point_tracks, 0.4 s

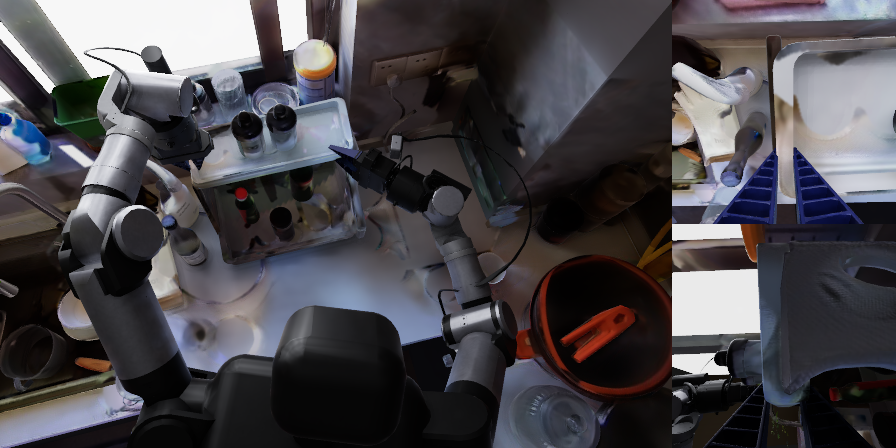R -6 -168 1062, -82 -54 21, -1 38 92, 27. L -316 -127 1026, -4 28 96, 97 -22 10, 16. Camera 1215, 2 -37 -93
0: (376.8, 177.9, 1.037)
1: (333.4, 145.5, 1.040)
2: (333.2, 156.3, 1.084)
10: (178.4, 142.8, 0.910)
11: (202.1, 165.2, 1.027)
12: (185.9, 168.6, 1.024)

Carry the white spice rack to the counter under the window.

0: (377.0, 178.9, 1.040)
1: (333.6, 150.0, 1.056)
2: (333.5, 154.5, 1.074)
10: (179.4, 144.4, 0.916)
11: (199.5, 167.4, 1.032)
12: (190.6, 169.2, 1.030)
